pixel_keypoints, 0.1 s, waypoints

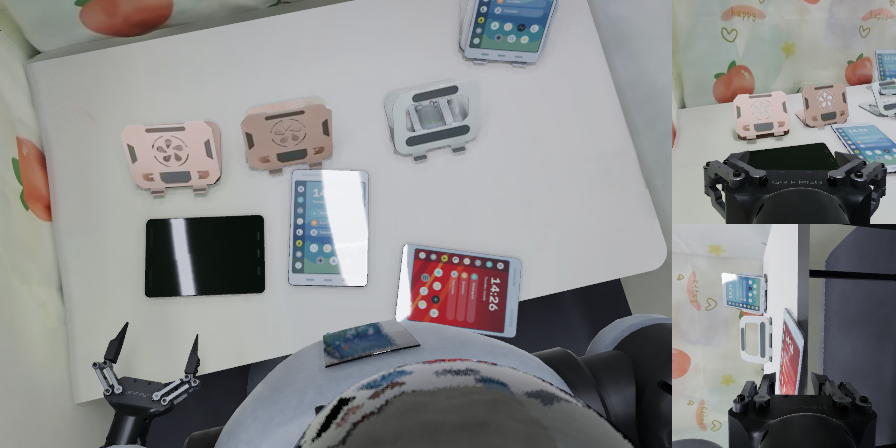R 255 202 963, -21 -91 37, 3 37 93, 42. L -250 150 852, 15 -85 51, 99 16 -3, 102. Camera 1005, 0 -18 -98

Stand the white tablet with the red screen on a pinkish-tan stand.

R676785519657669515648680519 L301780500
